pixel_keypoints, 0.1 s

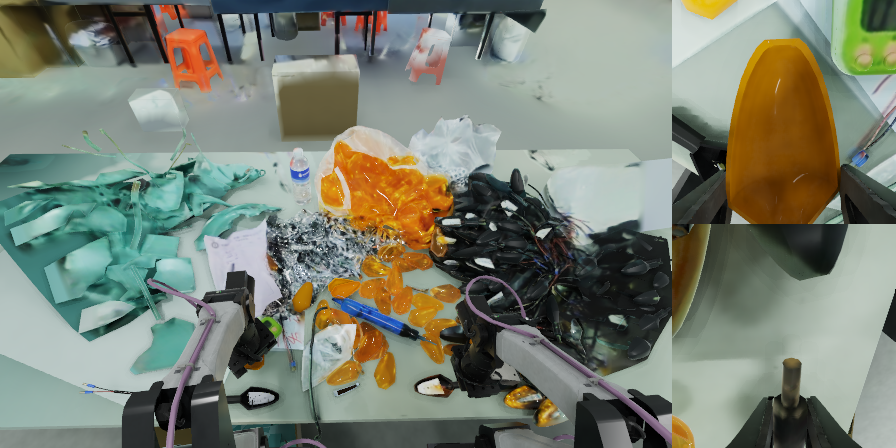R 289 362 726, 0 72 69, 10 69 -72, 14. L -186 305 724, 0 68 73, 69 -53 50, 51. Camera 827, 0 -67 -74

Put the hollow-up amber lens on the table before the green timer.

R639706516620727514623745522 L407677534429691528407724533
